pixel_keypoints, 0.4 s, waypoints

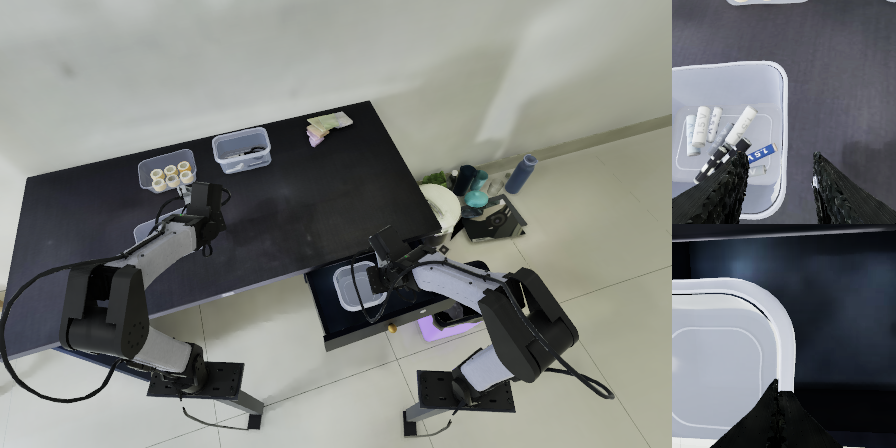R 113 148 934, -19 27 94, 95 -18 24, 2. L -362 -8 946, -42 -9 90, 87 -31 38, 39. Camera 900, -1 -53 -85

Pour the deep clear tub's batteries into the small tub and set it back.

R559567475540576480546574478 L369502499375491498355501501
